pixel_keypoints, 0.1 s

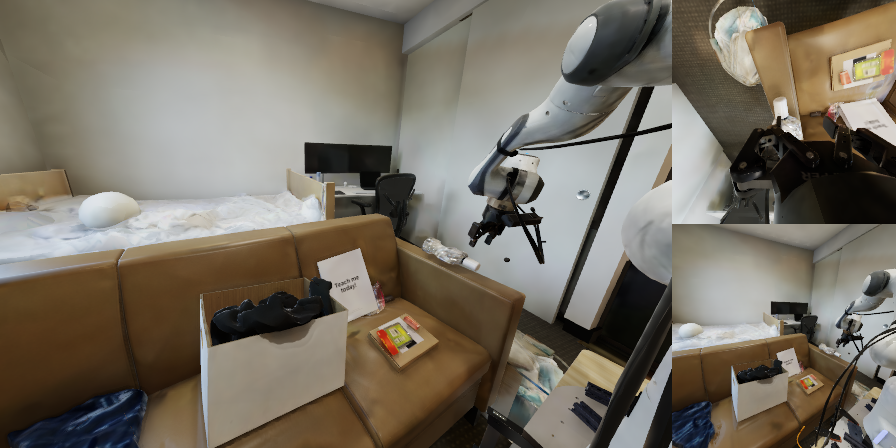R 561 78 882, -9 85 53, -95 8 -29, 76. Camera 736, 1 -96 -29

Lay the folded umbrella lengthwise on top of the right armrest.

done
